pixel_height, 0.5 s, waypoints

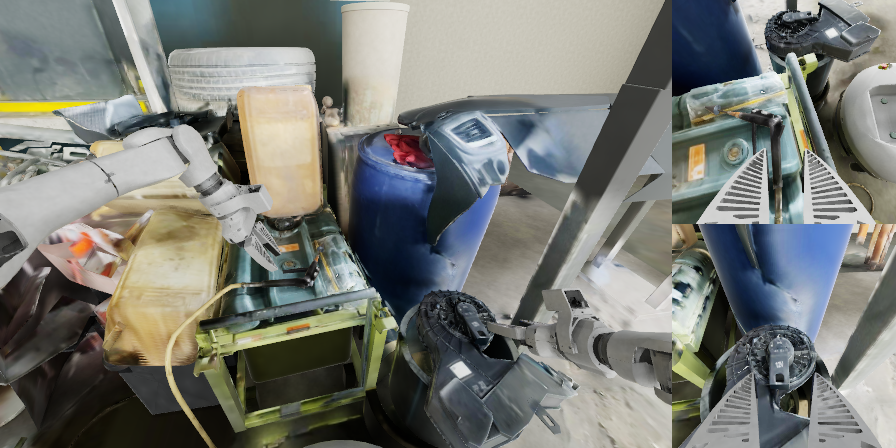R 428 574 423, -6 71 70, 100 0 8, 74. L -162 469 547, 42 90 9, 1 9 -100, 45. Base. Camera 1221, 0 55 84, 100 -1 0

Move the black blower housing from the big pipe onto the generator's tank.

R508326647500500500500 L274259753500500500501 B514506498
